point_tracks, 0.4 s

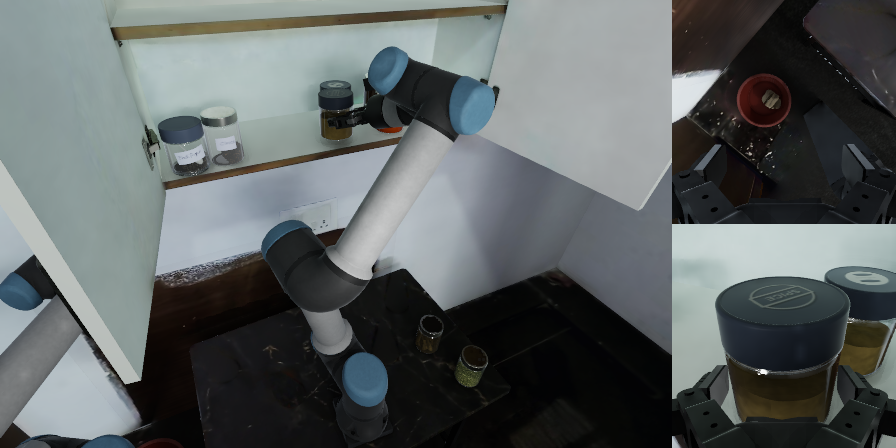R 18 -266 884, -68 -11 73, 68 -45 57, 80. L -607 251 952, 0 80 60, 92 23 -30, 85. Camera 1099, 0 -79 -61
0: (380.2, 111.7, 0.797)
1: (329.4, 123.4, 0.855)
2: (356.4, 112.2, 0.913)
10: (92.2, 286.2, 0.880)
11: (125.2, 323.2, 0.936)
12: (96.7, 311.1, 0.968)

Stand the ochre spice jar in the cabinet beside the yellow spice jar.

0: (374.4, 113.6, 0.805)
1: (327.0, 123.2, 0.867)
2: (346.6, 114.7, 0.911)
10: (92.2, 286.2, 0.880)
11: (125.2, 323.2, 0.936)
12: (96.7, 311.2, 0.968)
